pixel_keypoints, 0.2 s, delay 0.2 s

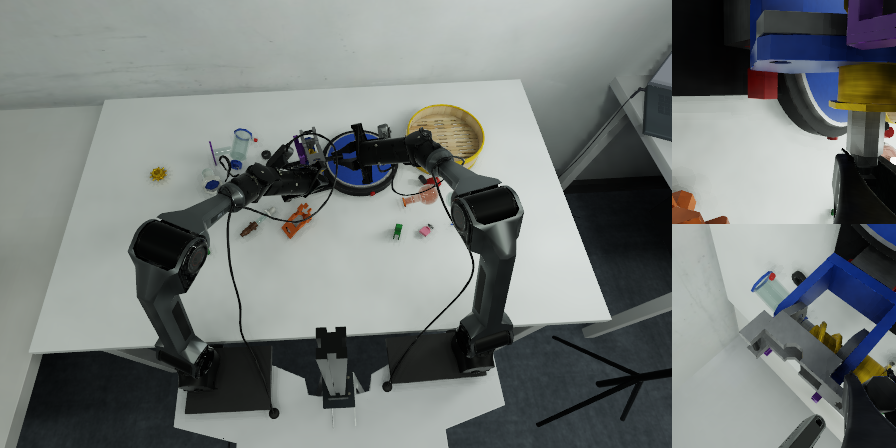R 6 -168 971, -81 -1 59, 21 92 32, 16. L -36 -106 974, 60 -9 80, 66 -51 -55, 10. Camera 924, -1 -46 -89

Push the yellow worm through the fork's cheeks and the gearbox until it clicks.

R544393500502393503503405498 L452433504487430506482437501
